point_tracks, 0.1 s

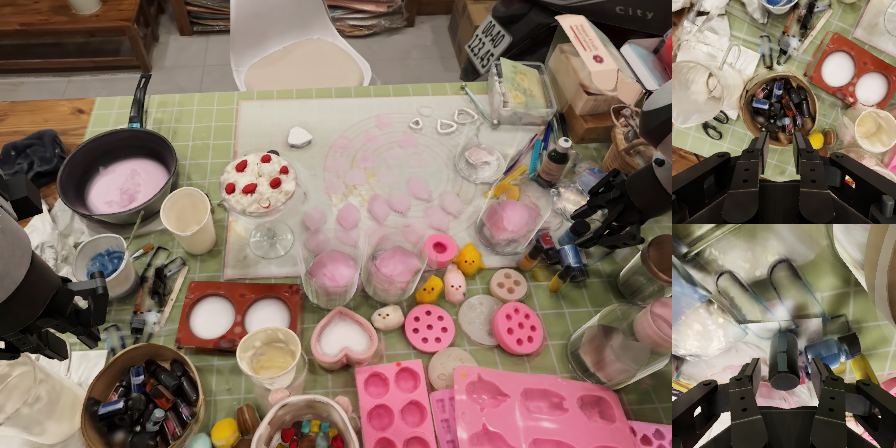R 419 6 785, -40 45 80, -14 83 -54, 45. L -269 117 471, 0 54 84, 90 -36 23, 24. Camera 721, 0 -54 -84
0: (651.1, 191.9, 0.690)
1: (581.2, 212.0, 0.803)
2: (587.0, 244.3, 0.768)
10: (-1.1, 289.6, 0.370)
11: (92.7, 331.0, 0.476)
12: (48.1, 348.9, 0.465)

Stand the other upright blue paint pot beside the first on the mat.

0: (650.3, 191.5, 0.690)
1: (582.3, 221.3, 0.792)
2: (584.5, 233.5, 0.779)
10: (-1.0, 289.7, 0.370)
11: (92.9, 331.0, 0.476)
12: (48.2, 349.0, 0.465)
